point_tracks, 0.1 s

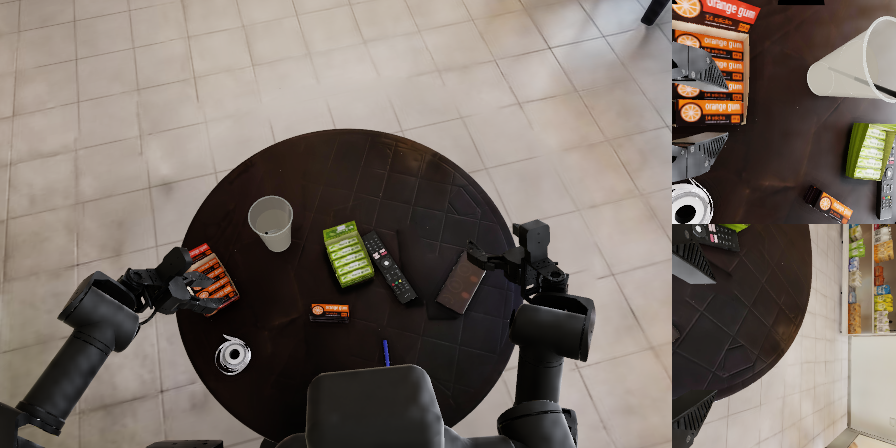R 352 20 1134, -26 -42 87, 95 -30 14, 108. L -298 166 1184, 44 13 89, 54 75 -38, 48. Camera 1210, -2 -44 -90
0: (517.8, 257.6, 1.030)
1: (462.6, 240.8, 1.125)
2: (512.3, 224.3, 1.143)
10: (176.8, 292.1, 1.077)
11: (219.2, 304.0, 1.171)
12: (206.7, 281.2, 1.197)

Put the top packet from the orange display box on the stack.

10: (182.3, 294.3, 1.098)
11: (223.5, 305.9, 1.192)
12: (211.0, 283.5, 1.218)
